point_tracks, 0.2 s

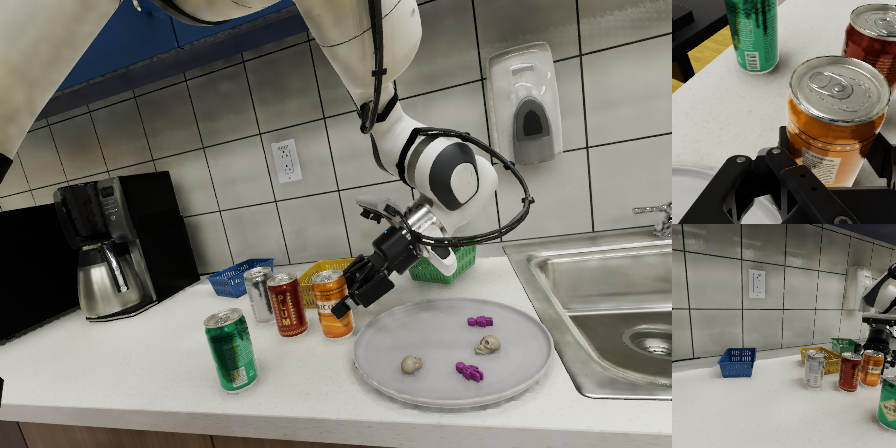R -3 136 596, -76 65 -6, -20 -13 97, 57. Camera 287, -20 -97 -17
0: (387.7, 257.8, 0.604)
1: (339.0, 313.4, 0.559)
2: (330.1, 297.1, 0.634)

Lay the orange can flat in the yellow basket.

0: (387.4, 260.0, 0.603)
1: (336.0, 311.1, 0.577)
2: (331.8, 303.2, 0.613)
